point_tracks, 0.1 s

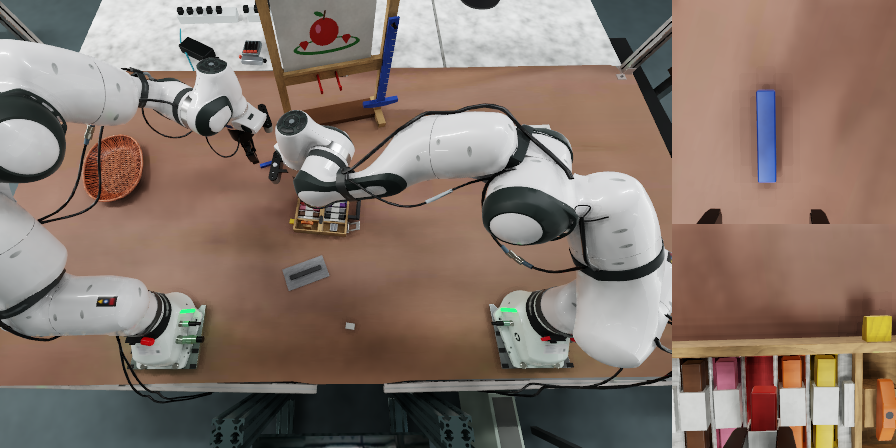R -86 -102 948, 2 32 95, 9 -94 32, 17. L -284 -238 1007, 3 39 92, 33 87 -37, 47. Camera 928, -1 -36 -93
0: (305.5, 175.2, 0.834)
1: (309.0, 198.0, 0.942)
2: (310.4, 187.8, 0.954)
10: (242.6, 132.0, 0.896)
11: (256.2, 163.1, 0.994)
12: (251.9, 148.1, 1.019)

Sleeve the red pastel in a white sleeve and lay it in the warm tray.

0: (304.8, 177.0, 0.849)
1: (308.7, 198.5, 0.957)
2: (309.6, 193.0, 0.964)
10: (245.4, 132.9, 0.904)
11: (258.2, 163.0, 1.004)
12: (253.8, 148.0, 1.028)
